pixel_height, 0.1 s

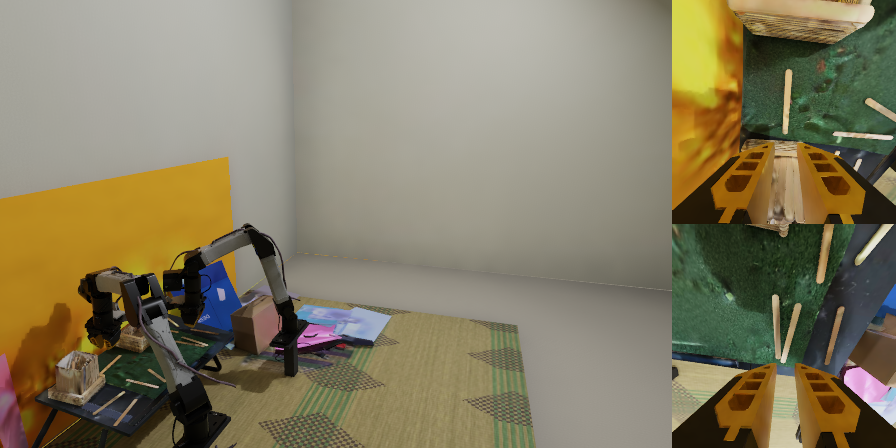R -523 757 1500, -10 99 8, 12 -6 99, 17. L -746 739 1309, -12 98 12, 99 14 -10, 21. Camera 855, 0 25 97, 100 0 0

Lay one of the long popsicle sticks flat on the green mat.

R188327092497499501499 L106346107499507500499
